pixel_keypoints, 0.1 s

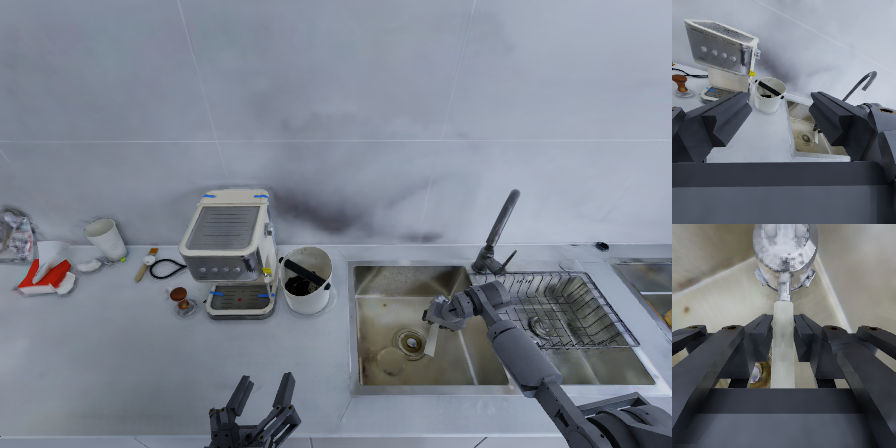R 321 317 1027, 11 39 91, 92 31 -24, 22. L -111 256 520, 16 -45 88, 94 -19 -28, 64. Base. Camera 988, 0 -73 -68

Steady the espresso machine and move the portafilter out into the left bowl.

R608642519599647514605650519 L400854500456732499409736501 B500500500
